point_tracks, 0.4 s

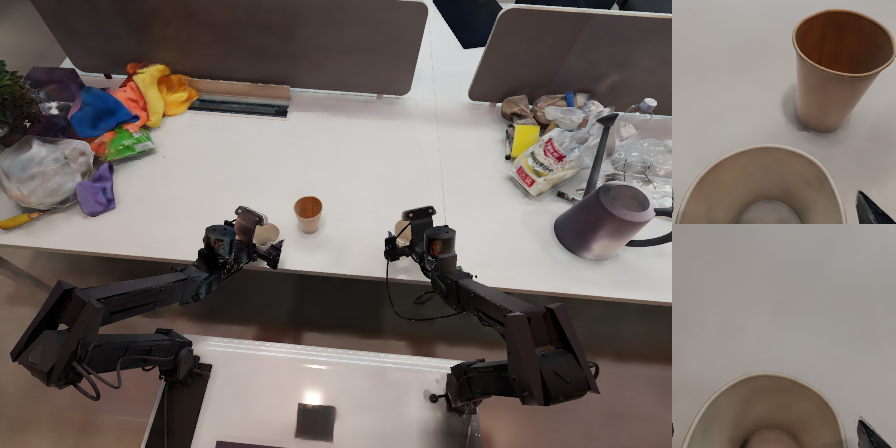R 180 20 919, -21 -43 88, 97 -20 14, 88. L -176 28 907, 42 -36 83, 87 42 -26, 88. Camera 871, 2 -53 -85
0: (427.8, 255.9, 0.814)
1: (386.8, 236.3, 0.912)
2: (427.1, 227.6, 0.927)
10: (234.0, 256.0, 0.807)
11: (283.5, 244.5, 0.893)
12: (248.0, 225.9, 0.921)

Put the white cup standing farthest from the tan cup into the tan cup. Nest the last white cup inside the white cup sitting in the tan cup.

0: (427.1, 254.8, 0.817)
1: (387.6, 235.0, 0.915)
2: (425.3, 227.0, 0.929)
10: (235.0, 255.0, 0.810)
11: (283.2, 242.9, 0.897)
12: (250.0, 225.5, 0.922)
